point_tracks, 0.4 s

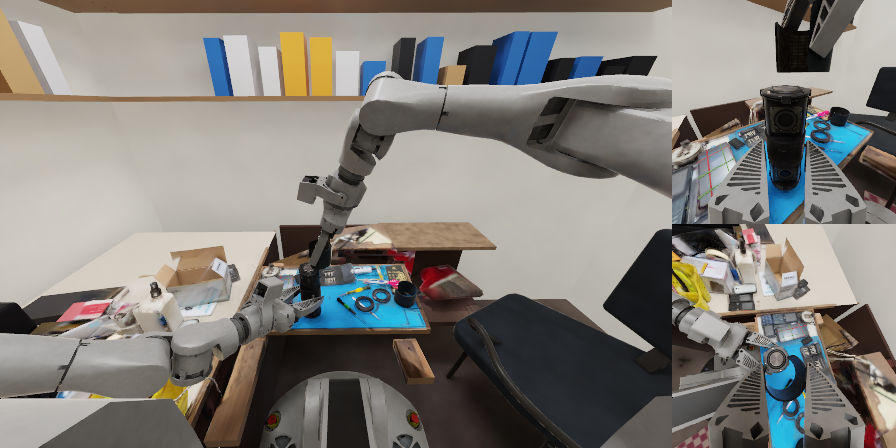R -52 73 633, -33 72 61, 17 -59 79, 73. L -79 213 696, 53 -4 85, 82 27 -50, 71. Base. Camera 607, 0 -89 -46
0: (330.9, 218.6, 0.559)
1: (312.7, 262.8, 0.596)
2: (320.8, 239.7, 0.669)
10: (281.0, 308.6, 0.594)
11: (321.8, 301.1, 0.673)
12: (298.9, 288.3, 0.719)
base: (0.000, 0.000, 0.000)

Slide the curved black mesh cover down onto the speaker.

0: (324.1, 222.3, 0.555)
1: (308.3, 263.0, 0.602)
2: (314.5, 246.4, 0.654)
10: (281.5, 309.3, 0.594)
11: (319.0, 299.7, 0.679)
12: (302.5, 290.6, 0.712)
